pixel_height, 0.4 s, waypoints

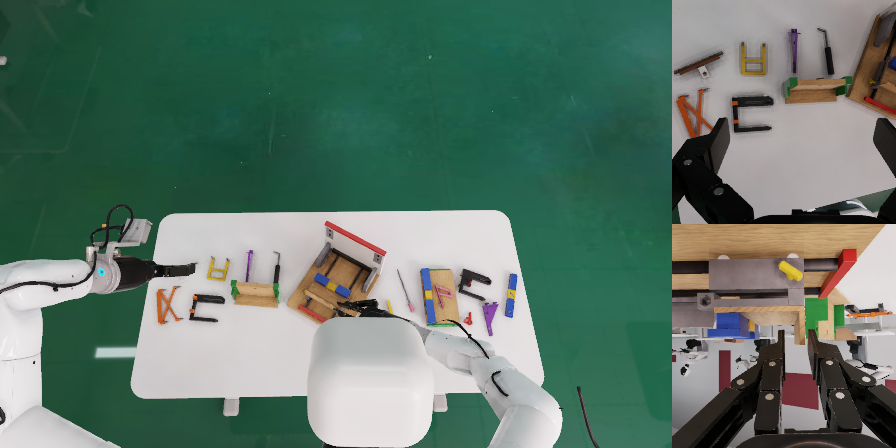R 28 1303 422, -75 48 45, -51 1 -86, 18. L -368 1024 431, 25 86 44, 97 -21 -14, 103. Camera 1393, 1 88 47, 100 -1 0

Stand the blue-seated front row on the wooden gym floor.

R334307084500499502499 L175266370500500500500
